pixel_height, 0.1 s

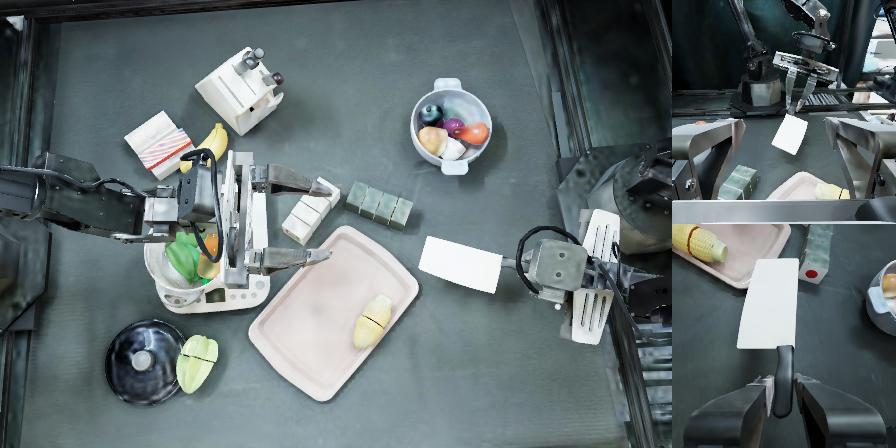R 243 709 154, -50 81 30, 20 -22 95, 15. L -18 601 183, 100 4 -2, -2 -1 -100, 65. Camera 798, -1 96 29, 100 1 0

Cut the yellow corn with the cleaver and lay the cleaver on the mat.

R518277107519503489485 L323223197500500500500
